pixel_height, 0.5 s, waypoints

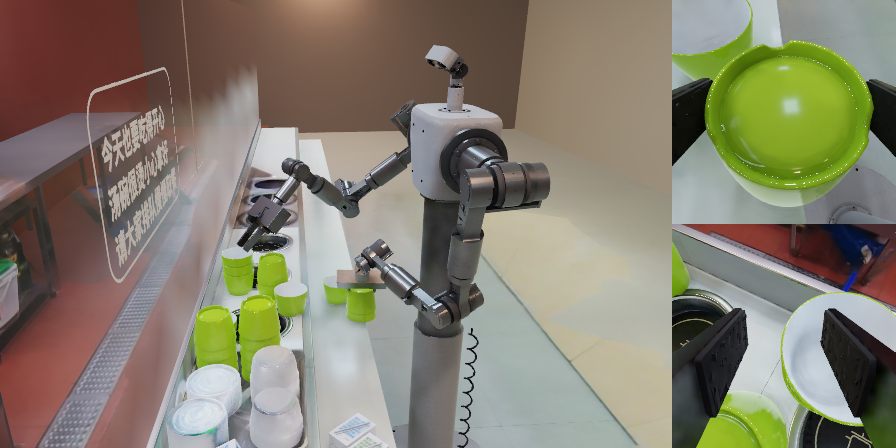R -306 686 1673, -60 70 -38, -53 0 85, 42. L 91 877 1731, 4 64 76, 100 0 -4, 83. Camera 989, 0 34 94, 100 0 0

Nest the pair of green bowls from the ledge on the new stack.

R244245303500500500501 L344262259501501501459
